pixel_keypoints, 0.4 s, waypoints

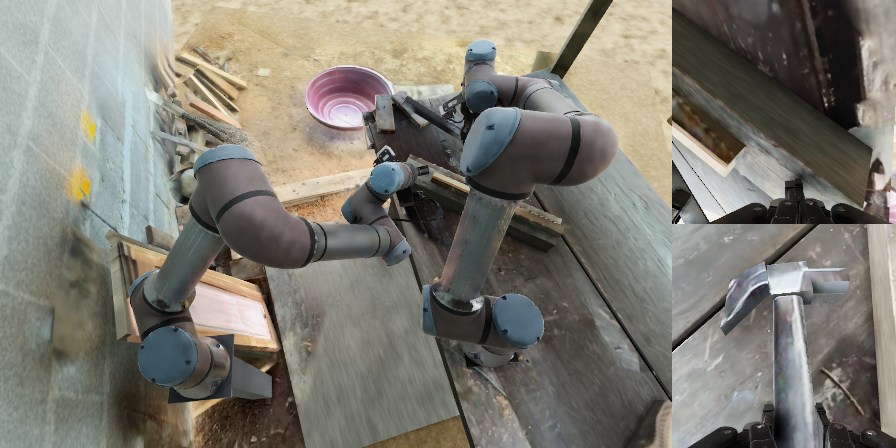R 441 -285 1192, 19 55 81, -48 77 -41, 35. L 248 -164 1147, 42 -18 89, -88 15 44, 0. Camera 1019, -2 -47 -88

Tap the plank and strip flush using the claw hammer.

R637333508634373501632379513 L568428502574426502580424502
